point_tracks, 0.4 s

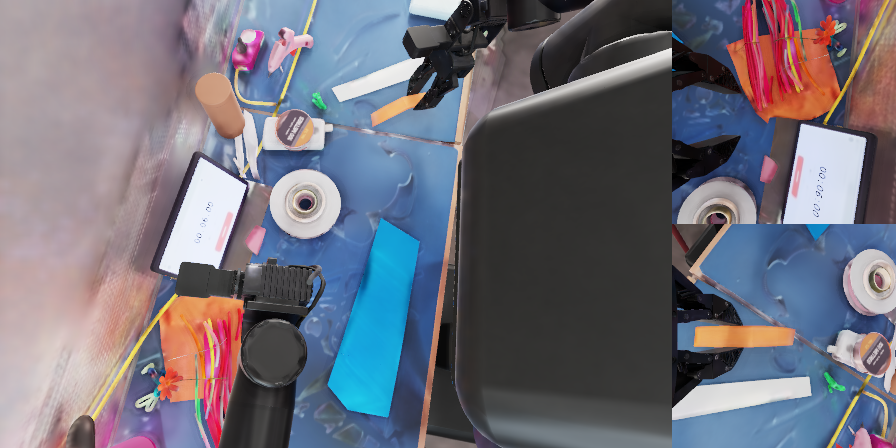R 179 -275 964, -31 36 88, -35 -90 25, 30. L -132 134 801, -20 22 95, 10 -96 25, 59. Camera 925, 0 -25 -97
0: (446.0, 62.2, 0.858)
1: (421.7, 109.1, 0.958)
2: (412.6, 90.1, 0.970)
10: (267.7, 292.3, 0.687)
11: (267.2, 275.7, 0.811)
12: (261.1, 319.0, 0.792)

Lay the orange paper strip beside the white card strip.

0: (446.8, 47.3, 0.878)
1: (424.3, 93.4, 0.980)
2: (416.2, 76.6, 0.991)
10: (267.8, 292.2, 0.688)
11: (267.4, 275.5, 0.812)
12: (261.2, 319.1, 0.792)
